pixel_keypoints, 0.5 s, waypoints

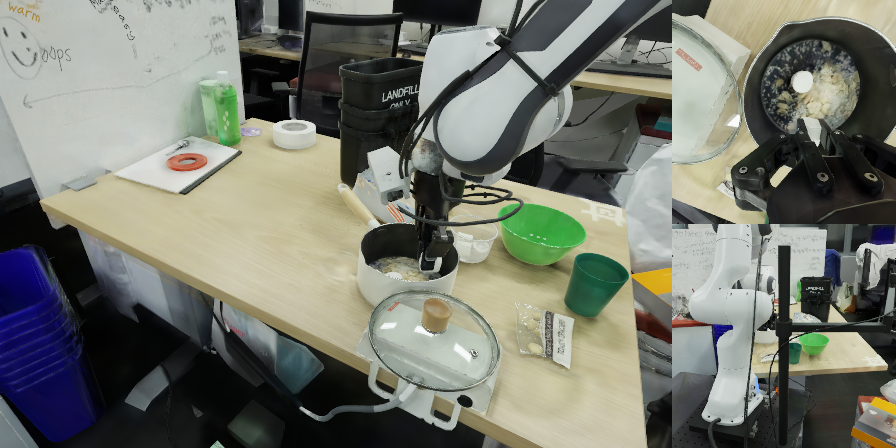R 149 58 657, -2 84 54, -5 -54 84, 22. Camera 465, 4 -84 -54

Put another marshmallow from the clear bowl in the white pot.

R593476528585580525579553529
